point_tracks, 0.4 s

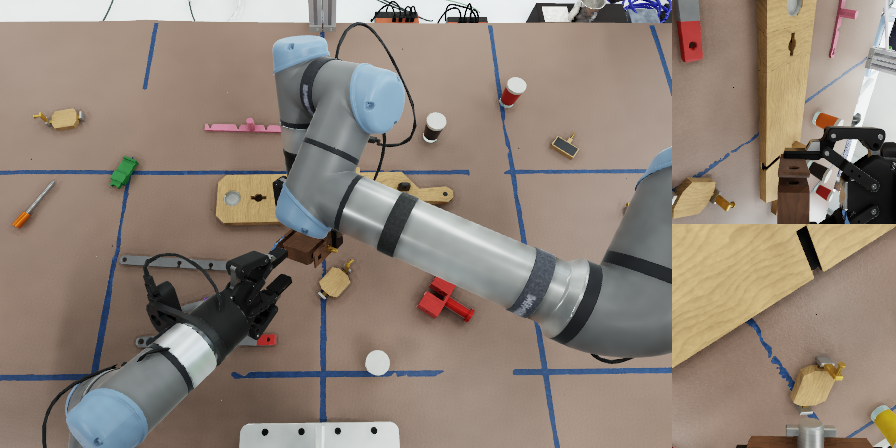R -33 25 752, 5 84 55, 85 25 -46, 78. L -86 69 678, 53 -49 70, -5 -84 -55, 46. Camera 813, 2 -35 -94
0: (311.1, 176.2, 0.687)
1: (293.8, 231.4, 0.775)
2: (341.3, 246.3, 0.730)
10: (226.8, 317.7, 0.594)
11: (278.2, 251.2, 0.660)
12: (283.4, 284.4, 0.696)

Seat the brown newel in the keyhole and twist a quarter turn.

0: (311.0, 176.2, 0.687)
1: (302.9, 234.3, 0.766)
2: (331.0, 243.1, 0.739)
10: (248.8, 298.0, 0.626)
11: (295.6, 236.4, 0.692)
12: (299.9, 268.9, 0.728)
